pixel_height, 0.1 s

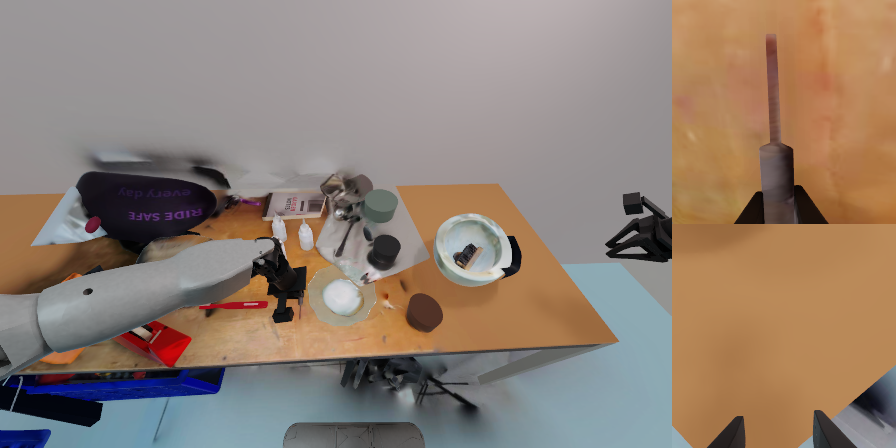R 634 445 315, -30 93 23, 62 1 79, 28. L -107 642 298, 25 97 2, -97 25 -3, 13. Base. Head 0 48. Camera 657, 0 75 66, 100 0 0

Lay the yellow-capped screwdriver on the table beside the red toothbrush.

R614249211500500500501 L300294018500500500490 B500500500
